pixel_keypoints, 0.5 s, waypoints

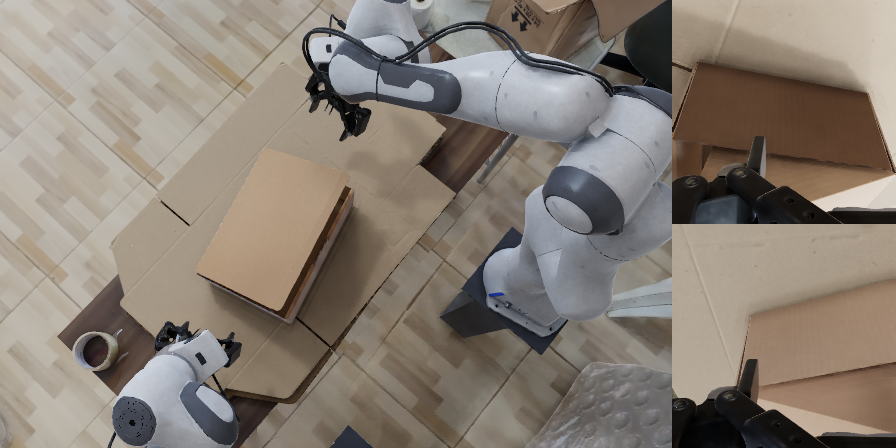R -18 -210 1224, -30 50 81, 70 69 -17, 88. L -247 210 1127, 9 -18 98, -97 -23 5, 88. Camera 1375, 0 -24 -97

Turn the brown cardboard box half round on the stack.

R499308525467349521508385525 L351675529352629527399660524
